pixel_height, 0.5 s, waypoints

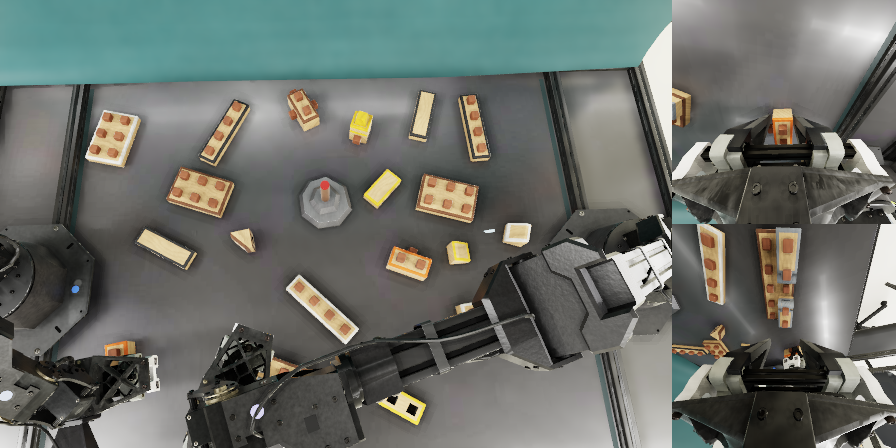R -126 579 -36, -22 97 8, -30 1 -95, 50. L -306 682 -31, -1 100 1, -98 0 -19, 36. Camera 704, 1 96 29, 100 -1 0

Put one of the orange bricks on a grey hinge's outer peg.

R232390143499500502501 L120378018501500501464
